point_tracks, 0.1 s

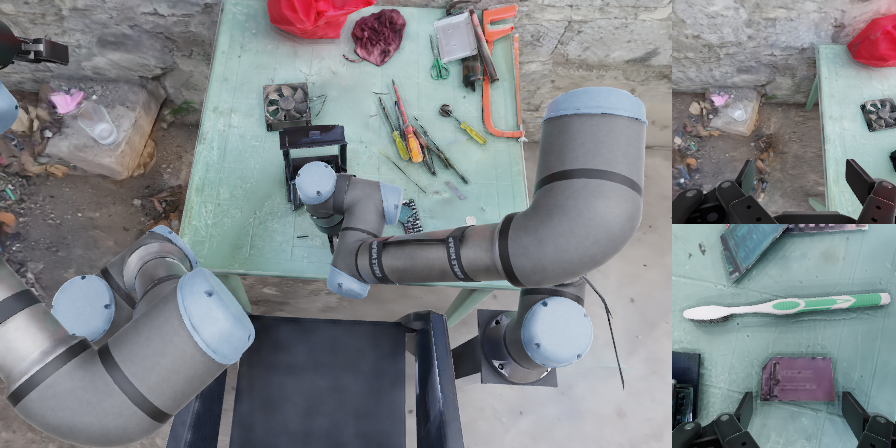R 5 28 1170, 14 34 93, 15 92 -36, 83. L -498 -278 818, 0 -16 99, 100 3 1, 87. Camera 1108, 1 -37 -93
0: (330.9, 218.0, 1.059)
1: (335.1, 216.1, 1.189)
2: (341.4, 256.0, 1.152)
10: (-10.5, 43.6, 0.700)
11: (71.7, 59.5, 0.818)
12: (7.7, 57.2, 0.818)

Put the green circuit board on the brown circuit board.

0: (331.3, 217.5, 1.058)
1: (335.6, 215.5, 1.189)
2: (341.9, 255.5, 1.151)
